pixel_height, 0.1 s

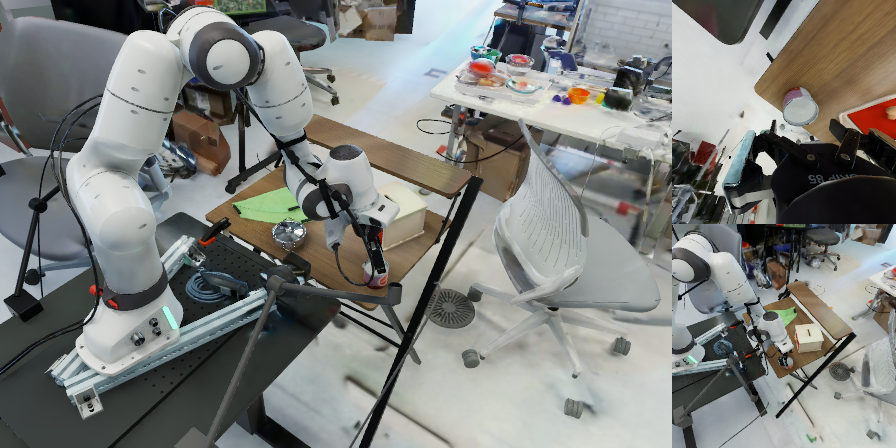R 111 900 944, 26 96 3, -11 -1 99, 90. Camera 975, 0 64 77, 100 0 0

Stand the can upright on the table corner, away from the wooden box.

R374247126498500504501
